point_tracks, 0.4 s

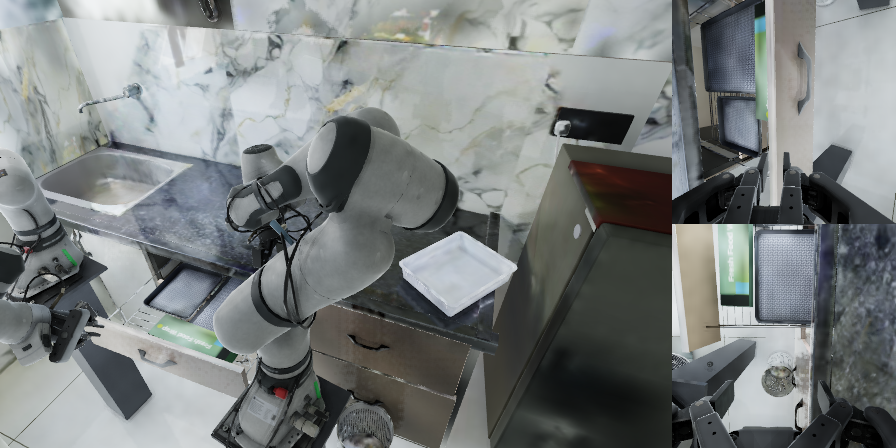R -177 111 1076, 0 80 60, 36 -56 75, 89. L -648 287 1033, 21 33 92, -29 92 -26, 20. Camera 896, -1 -80 -60
0: (268.8, 229.5, 1.005)
1: (263.7, 276.1, 1.035)
2: (282.3, 251.5, 1.117)
10: (57.3, 326.2, 0.923)
11: (93.0, 337.3, 1.028)
12: (99.8, 322.6, 1.039)

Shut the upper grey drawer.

0: (269.4, 229.2, 1.007)
1: (264.7, 275.8, 1.038)
2: (283.3, 251.2, 1.119)
10: (57.4, 326.2, 0.923)
11: (93.0, 337.4, 1.028)
12: (99.8, 322.6, 1.039)
